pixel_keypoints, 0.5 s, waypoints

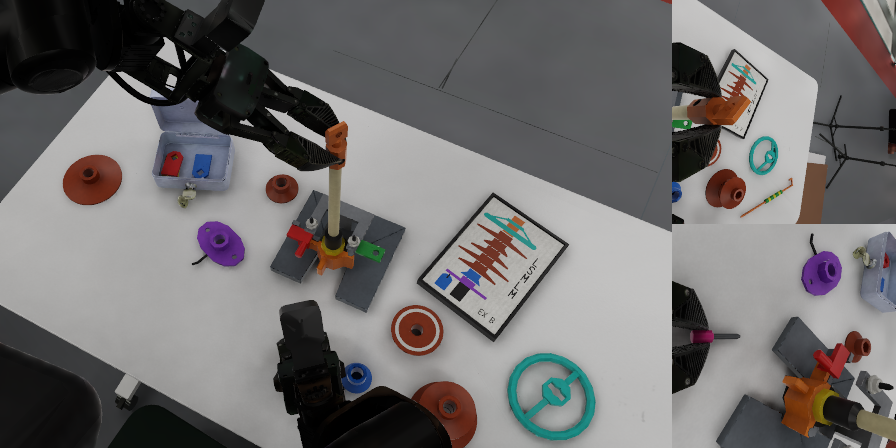R -53 170 967, -15 -25 96, 98 -19 11, 12. L -2 -88 767, 80 42 43, -22 87 -44, 24. Camera 954, 0 -46 -89

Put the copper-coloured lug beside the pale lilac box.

R474725500451674499479665501 L411295475496391481503358474
